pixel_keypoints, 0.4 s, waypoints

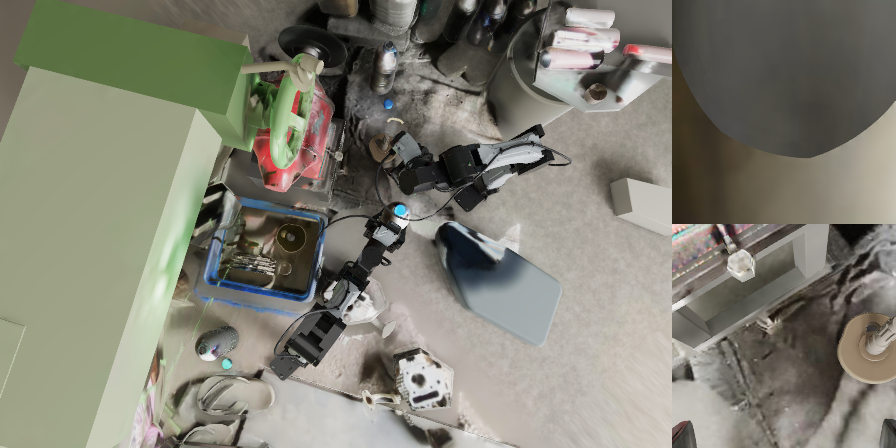R 159 -160 1212, -50 -29 82, 69 -71 17, 63. L 172 -18 1370, 52 -79 32, 84 53 -7, 74. Camera 1502, 0 -14 -99

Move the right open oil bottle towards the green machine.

R587353516547360515570324512 L537540500565499501550484499
